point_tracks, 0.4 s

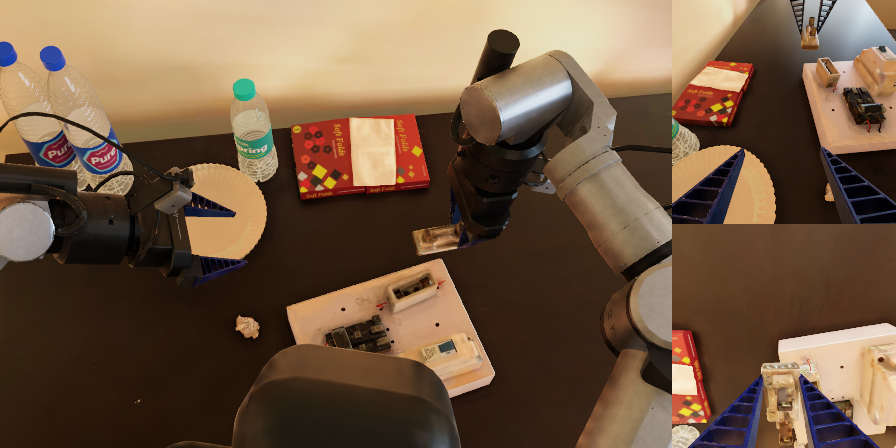R 171 12 997, -3 50 86, 19 85 -49, 36. L -138 18 978, 85 4 52, 26 84 -49, 77. Camera 994, 0 -49 -87
0: (477.0, 185.2, 0.893)
1: (453.9, 215.5, 1.011)
2: (465.0, 250.2, 0.984)
10: (147.2, 234.5, 0.915)
11: (241.5, 268.1, 0.954)
12: (228.1, 208.1, 1.001)

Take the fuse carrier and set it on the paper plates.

0: (425.6, 183.5, 0.886)
1: (412.1, 224.3, 0.996)
2: (414.8, 237.1, 0.986)
10: (180.0, 221.4, 0.924)
11: (269.9, 263.4, 0.954)
12: (264.0, 202.5, 1.001)
